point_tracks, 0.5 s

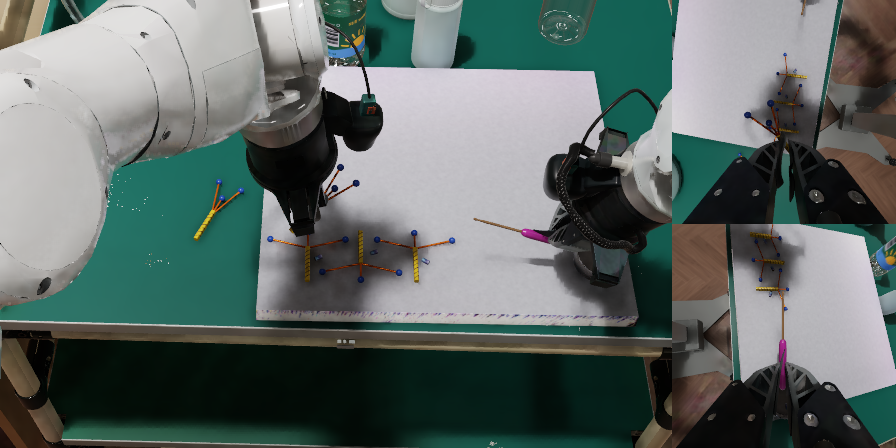R 211 11 952, -32 29 90, 15 -93 35, 8. L -30 -14 921, 12 51 85, 14 84 -52, 6. Camera 870, 1 -56 -83
0: (622.3, 196.6, 0.844)
1: (549.9, 248.7, 0.947)
2: (552.0, 221.8, 0.957)
10: (283.5, 134.5, 0.819)
11: (306.5, 220.4, 0.914)
12: (303.2, 197.5, 0.928)

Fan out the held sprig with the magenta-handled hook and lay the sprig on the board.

0: (598.8, 186.1, 0.853)
1: (512.7, 215.3, 0.956)
2: (516.4, 196.4, 0.962)
10: (316.2, 122.1, 0.821)
11: (352.4, 207.1, 0.913)
12: (350.5, 189.9, 0.924)
